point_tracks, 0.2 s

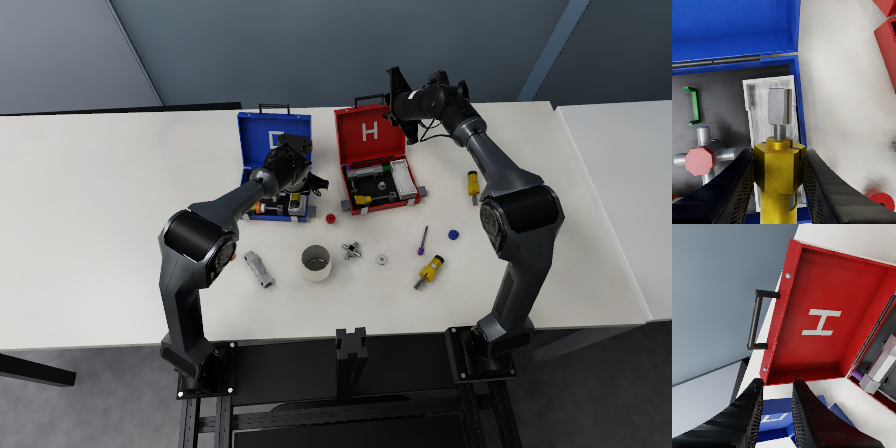R 117 -264 924, -38 -20 90, 32 89 33, 20. L -95 -93 1013, 5 14 99, 99 16 -7, 32. Camera 922, 0 -47 -88
0: (416.5, 105.1, 0.815)
1: (384.7, 100.1, 0.917)
2: (389.6, 117.2, 0.930)
10: (290.3, 174.4, 0.895)
11: (308.4, 188.5, 1.011)
12: (287.9, 185.4, 1.015)

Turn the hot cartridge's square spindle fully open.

0: (422.0, 128.2, 0.786)
1: (381.3, 129.5, 0.885)
2: (391.4, 143.8, 0.900)
10: (293.4, 185.5, 0.854)
11: (319.0, 188.4, 0.965)
12: (305.6, 180.5, 0.972)
